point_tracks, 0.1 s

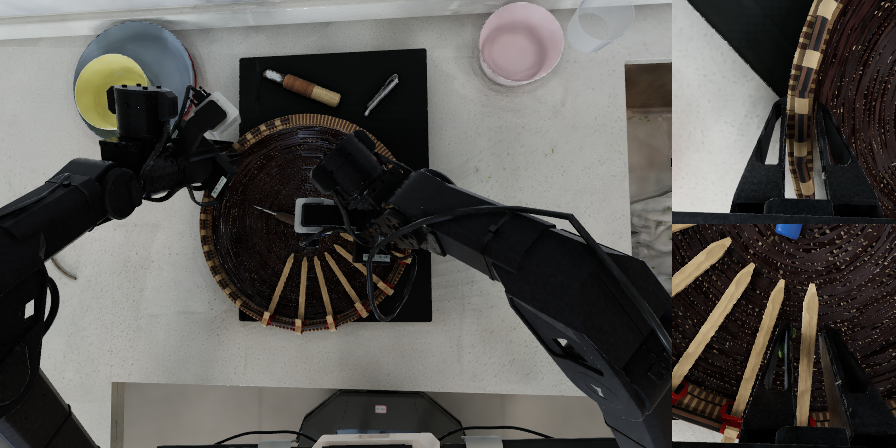R 36 -2 656, -16 4 99, 5 -100 5, 17. L -156 -109 683, 41 -29 86, 71 69 -11, 14. Camera 706, -10 -5 -99
0: (382.8, 218.6, 0.538)
1: (360.4, 235.8, 0.655)
2: (361.6, 210.0, 0.657)
10: (175.8, 165.7, 0.580)
11: (240.6, 159.2, 0.682)
12: (225.1, 144.0, 0.685)

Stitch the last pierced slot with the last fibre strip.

0: (382.3, 218.1, 0.529)
1: (359.7, 235.7, 0.646)
2: (361.0, 209.3, 0.648)
10: (178.6, 167.1, 0.580)
11: (240.0, 158.0, 0.683)
12: (231.0, 148.9, 0.685)
